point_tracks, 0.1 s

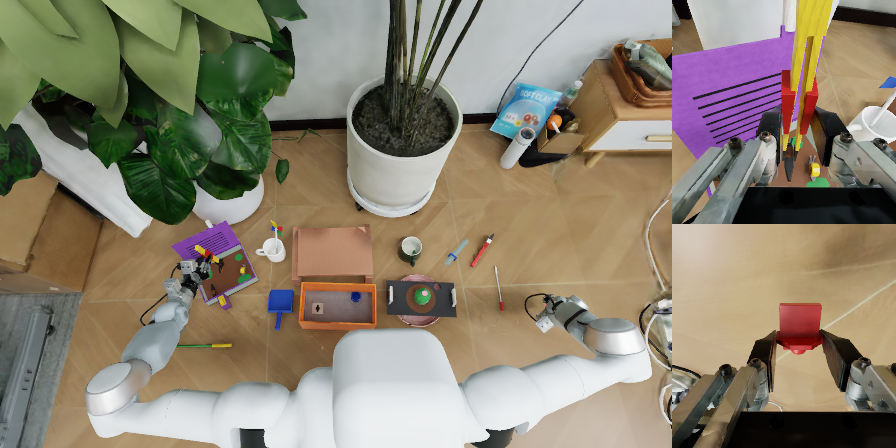R 824 301 1408, 40 9 91, -61 -71 34, 37. L -474 115 1361, 11 -60 79, 99 -3 -16, 22. Camera 1506, -2 -41 -91
0: (557.0, 306.7, 1.299)
1: (558.7, 309.1, 1.398)
2: (546.5, 297.2, 1.418)
10: (193.6, 278.7, 1.265)
11: (212.6, 255.3, 1.357)
12: (202.0, 255.4, 1.364)

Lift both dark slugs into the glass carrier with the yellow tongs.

0: (557.1, 306.7, 1.298)
1: (554.8, 305.2, 1.404)
2: (550.5, 301.0, 1.411)
10: (188.8, 281.6, 1.266)
11: (205.1, 258.2, 1.362)
12: (195.8, 258.8, 1.365)
